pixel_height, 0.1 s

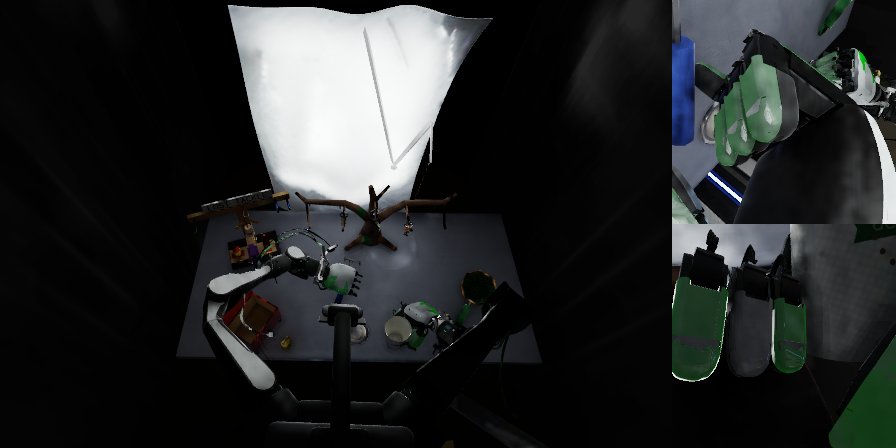R 201 1231 391, -86 42 -28, 25 -13 -96, 67, tips 37 118 70, 41 24 77, 23 75 5, 37 73 -8, 46 76 -27. L 20 1244 560, 8 99 -9, 94 -10 -33, 20, tips 22 -94 80, 22 -47 82, 17 -74 18, 35 -74 8, 51 -73 -3. Camera 1291, 0 83 56, 100 0 0

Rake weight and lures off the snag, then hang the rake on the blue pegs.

R399335060500500500457t500500500i500500500 L342283087500499497480
